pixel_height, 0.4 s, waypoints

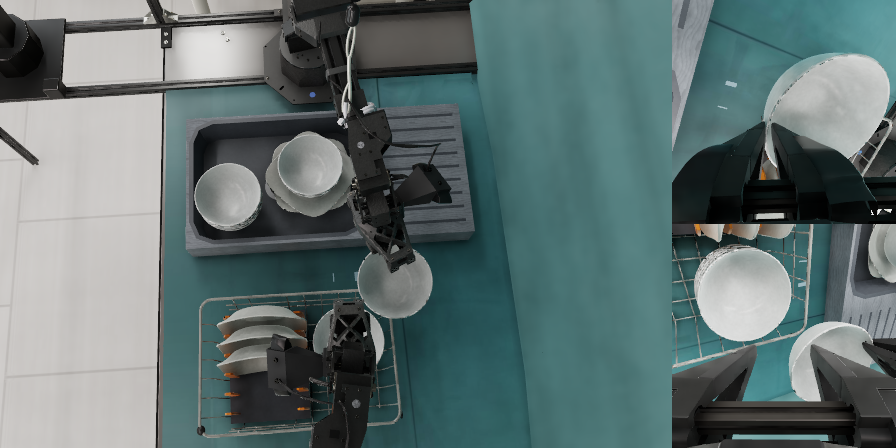R 23 1025 118, 0 92 40, -4 -40 92, 42. L 80 1071 276, 14 96 -24, 44 -28 -85, 2. Camera 1275, 0 96 29, 100 0 0

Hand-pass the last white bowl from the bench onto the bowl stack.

R352315261501498500501 L346238226493549500498
